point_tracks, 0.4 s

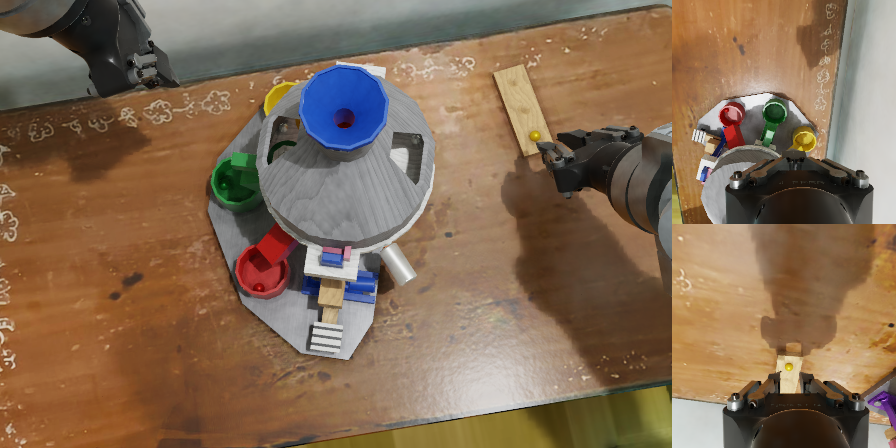R 228 -86 851, -18 -28 94, -92 38 -7, 22. L -136 -118 670, 26 17 95, -22 -95 23, 0. Camera 864, -2 -23 -97
0: (609.3, 166.3, 0.738)
1: (570.5, 134.9, 0.852)
2: (534.2, 149.8, 0.849)
10: (94.0, 23.8, 0.556)
11: (170.1, 71.5, 0.672)
12: (174.2, 93.4, 0.668)

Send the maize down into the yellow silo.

0: (601.8, 165.7, 0.751)
1: (564.4, 134.8, 0.865)
2: (529.0, 149.3, 0.862)
10: (92.1, 23.4, 0.557)
11: (167.7, 70.5, 0.673)
12: (171.9, 92.4, 0.669)
